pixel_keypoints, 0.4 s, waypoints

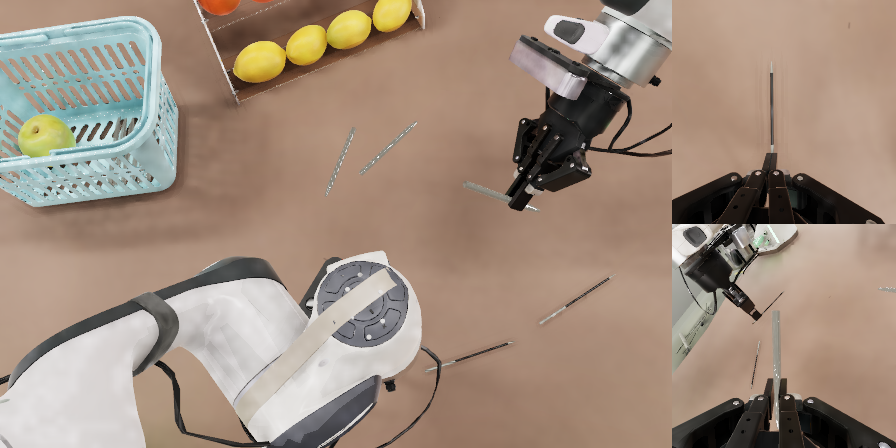R 231 -35 778, -45 79 43, -25 -57 78, 8. L 64 179 790, 12 34 93, 51 -83 24, 2. Camera 851, -12 -40 -91

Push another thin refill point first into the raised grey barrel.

R739337500684466504677453496 L508607379521639395506646401
